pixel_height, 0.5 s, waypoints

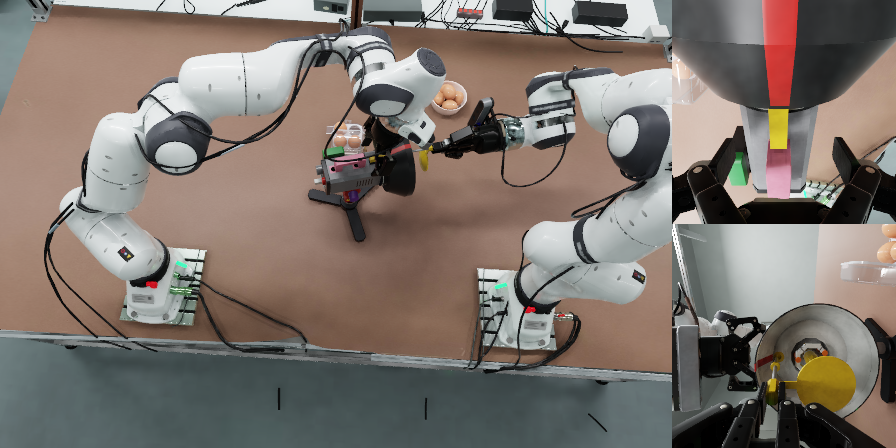R 277 1006 604, -98 -2 -21, -2 100 -1, 15. L 98 1002 563, -26 96 -7, 24 -1 -97, 88. Camera 1276, 1 93 36, 100 -1 0

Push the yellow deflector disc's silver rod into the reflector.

R436148270500500500486 L369161263501502500501
